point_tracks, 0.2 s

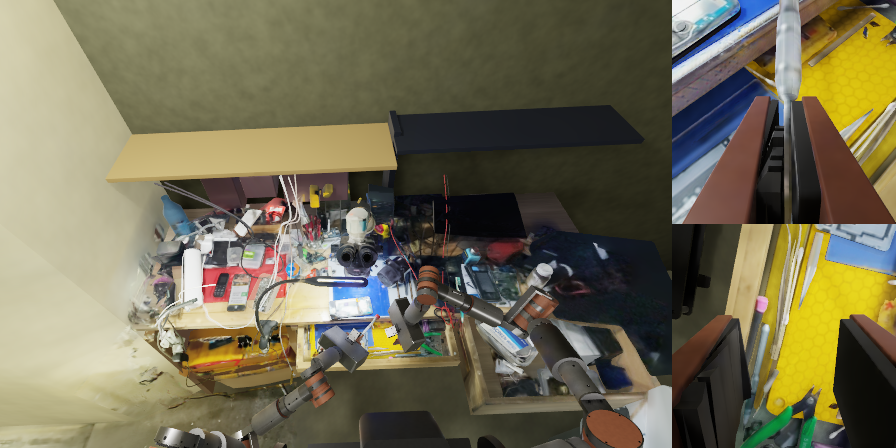R 201 380 1134, -17 64 75, -28 -76 58, 27. L 80 397 1180, 54 -4 84, 75 49 -45, 3. Camera 1226, -3 -64 -77
0: (407.4, 322.2, 1.044)
1: (398.5, 344.0, 1.120)
2: (393.2, 330.5, 1.148)
10: (340.8, 349.9, 1.079)
11: (361.5, 339.7, 1.175)
12: (356.4, 335.5, 1.185)

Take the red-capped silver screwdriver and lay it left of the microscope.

0: (407.4, 322.2, 1.044)
1: (398.5, 344.1, 1.120)
2: (393.1, 330.4, 1.148)
10: (320.0, 333.5, 1.123)
11: (332.9, 319.4, 1.234)
12: (327.8, 317.8, 1.239)
